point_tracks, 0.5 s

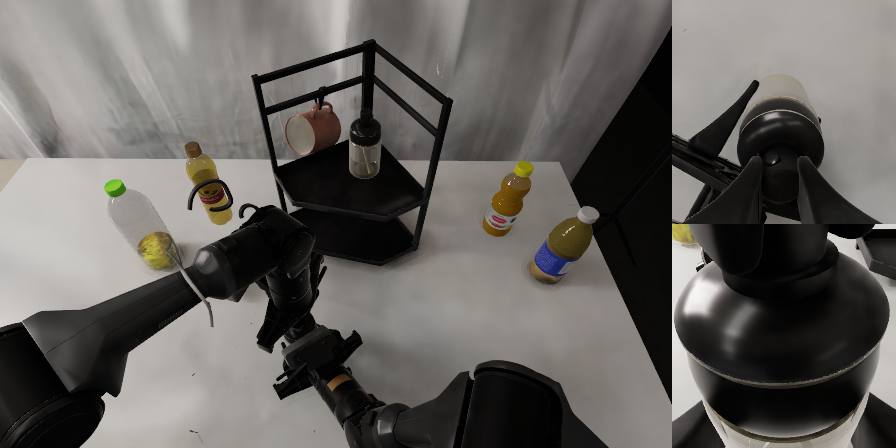R -62 210 695, -49 -32 81, 83 -45 33, 62. L -62 151 616, 3 61 79, 43 -72 54, 22. Camera 717, -3 -62 -79
0: (334.4, 382.8, 0.598)
1: (282.3, 352.1, 0.681)
2: (321.1, 327.2, 0.708)
10: (288.0, 280.5, 0.522)
11: (303.7, 306.5, 0.628)
12: (291.2, 328.5, 0.605)

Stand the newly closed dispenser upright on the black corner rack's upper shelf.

0: (334.5, 382.7, 0.598)
1: (292.5, 345.5, 0.688)
2: (311.9, 333.1, 0.702)
10: (289.5, 286.2, 0.529)
11: (309.8, 321.5, 0.624)
12: (286.5, 320.6, 0.626)
